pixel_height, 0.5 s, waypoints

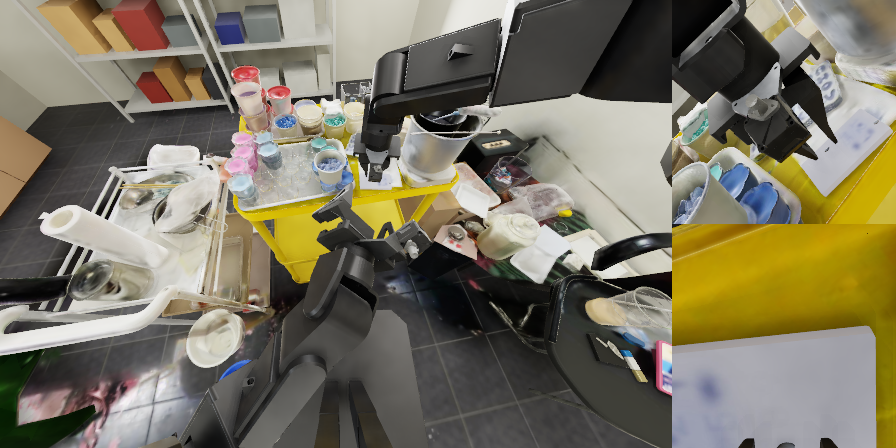R 94 385 365, 2 100 0, -99 2 14, 21. L 54 277 179, 31 16 94, 71 62 -34, 99. Base. Camera 408, 0 88 48, 100 0 0

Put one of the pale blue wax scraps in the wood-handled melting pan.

R371173021500500500501 L368210131 B500500500
